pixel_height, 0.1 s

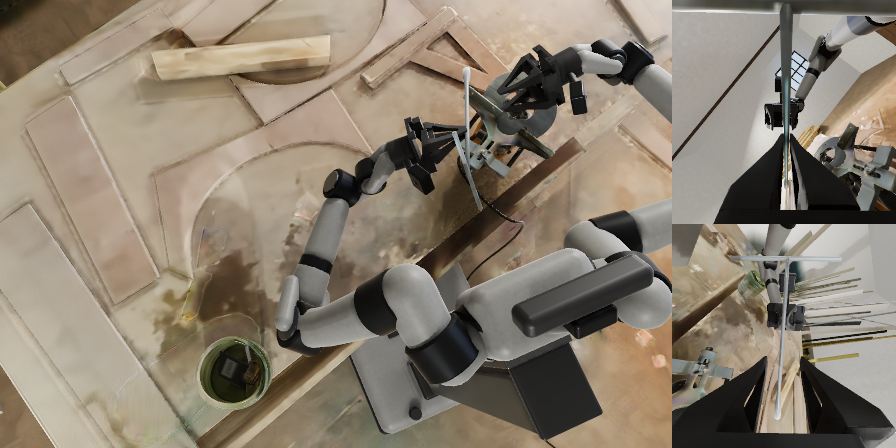R 335 977 445, -87 25 -43, -44 -78 43, 39. L 252 991 385, 92 -32 24, 40 78 -49, 7. Camera 1410, 2 98 21, 100 -2 0

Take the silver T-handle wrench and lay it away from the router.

R488108415489496504501 L465132426501502495493
